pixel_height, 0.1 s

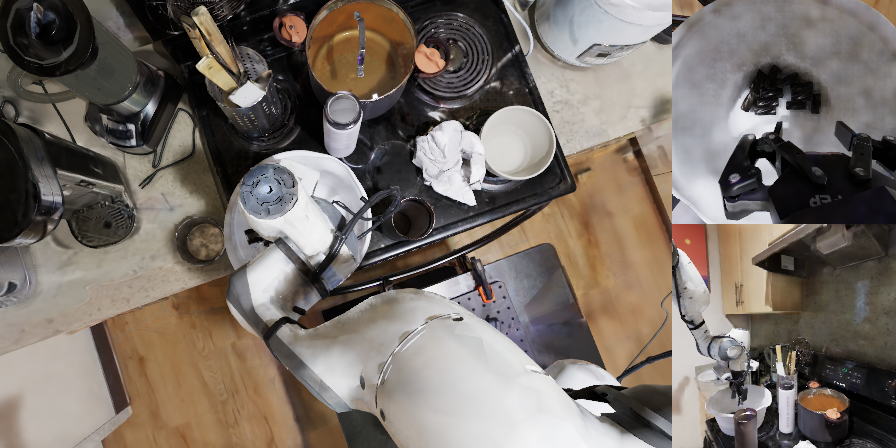R -96 805 38, -6 99 -10, -92 -9 -37, 73. Camera 916, 0 100 7, 100 0 0

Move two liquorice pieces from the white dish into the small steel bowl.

R286233106500500500499
